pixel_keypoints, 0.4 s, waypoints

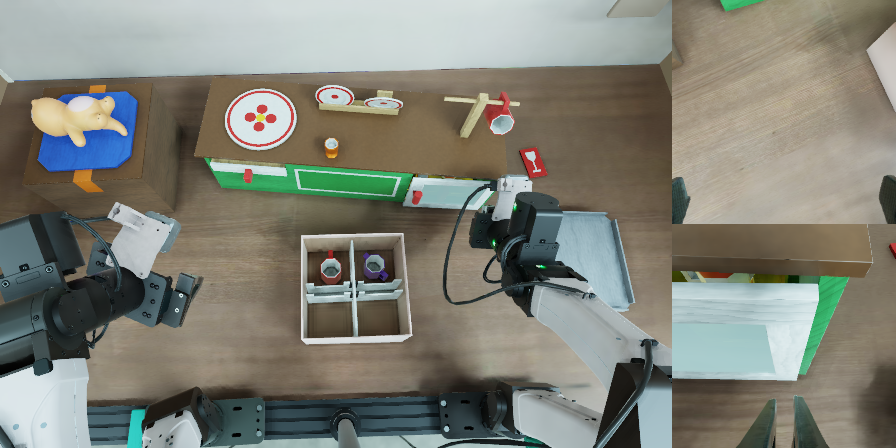R 288 -23 767, 3 -44 90, 100 5 -1, 5. L -241 68 574, 18 -12 98, 93 34 -13, 92. Camera 791, 0 -35 -94

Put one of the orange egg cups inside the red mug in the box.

R671516531644471526653472526 L269609500368594500296550501
